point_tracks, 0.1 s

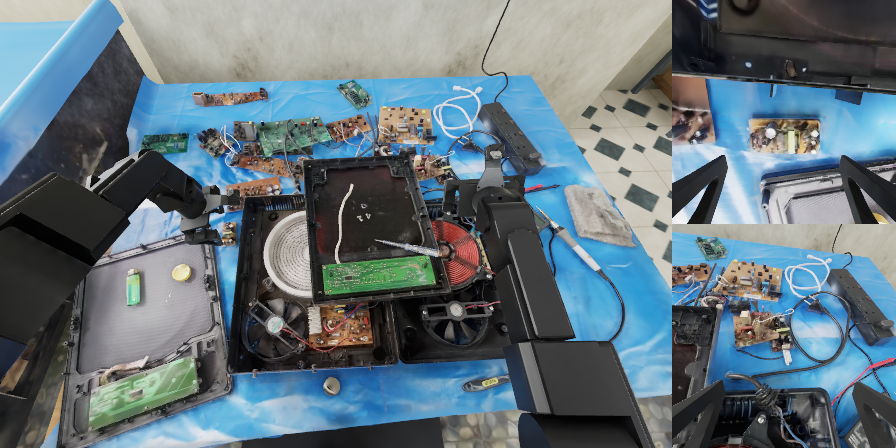R 292 -87 637, 9 -48 87, 99 -5 -13, 99. L -282 6 719, 23 46 86, 15 86 -49, 87. Base. Camera 673, 0 -50 -87
0: (493.9, 207.3, 0.532)
1: (444.0, 185.1, 0.645)
2: (502.8, 181.3, 0.629)
10: (185.9, 200.4, 0.616)
11: (217.8, 246.4, 0.693)
12: (219.8, 208.1, 0.746)
base: (0.000, 0.000, 0.000)

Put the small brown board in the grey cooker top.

0: (493.8, 207.3, 0.532)
1: (444.0, 185.2, 0.645)
2: (502.8, 181.4, 0.630)
10: (186.9, 200.3, 0.617)
11: (218.7, 246.5, 0.693)
12: (220.7, 207.9, 0.746)
